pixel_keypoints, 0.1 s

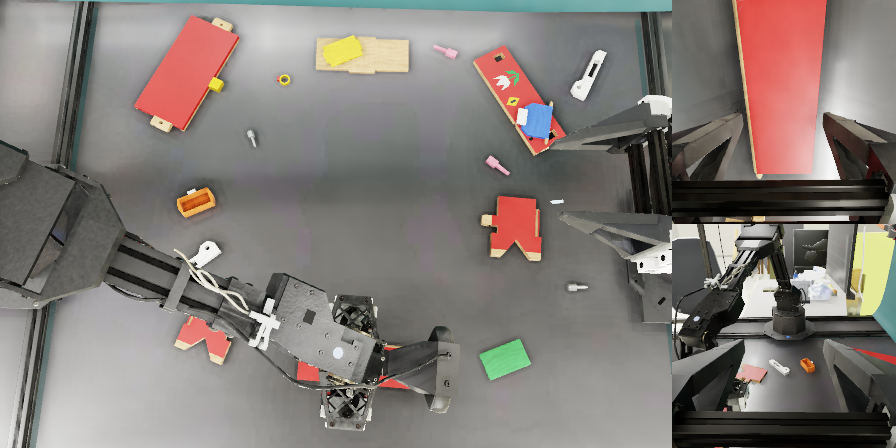R 209 -40 517, -99 -5 -9, 2 -96 27, 61. L 15 180 768, 1 25 97, -8 97 -25, 61. Camera 812, -1 -25 -97

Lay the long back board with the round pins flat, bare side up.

R860443500 L512702513509753511513659511
